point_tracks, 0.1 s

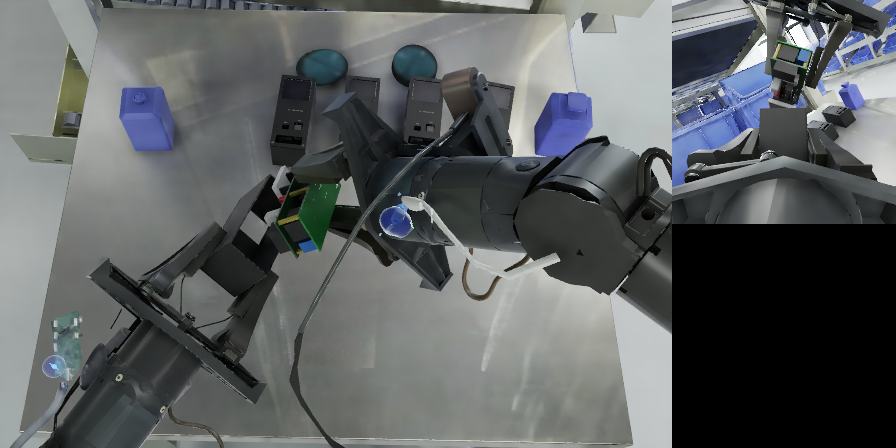R -7 -23 545, -65 -7 75, -46 -76 -46, 34. L -82 31 567, 55 -76 35, 70 65 30, 40. Camera 712, 2 -41 -91
0: (446.1, 200.9, 0.454)
1: (342.7, 220.9, 0.557)
2: (310.6, 166.9, 0.532)
10: (139.0, 385.9, 0.525)
11: (262.4, 284.8, 0.576)
12: (207.2, 237.9, 0.558)

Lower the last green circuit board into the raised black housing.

0: (439.3, 204.5, 0.457)
1: (328.2, 207.3, 0.553)
2: (316.3, 187.4, 0.543)
10: (139.0, 385.9, 0.525)
11: (244.3, 269.5, 0.570)
12: (226.0, 253.9, 0.564)
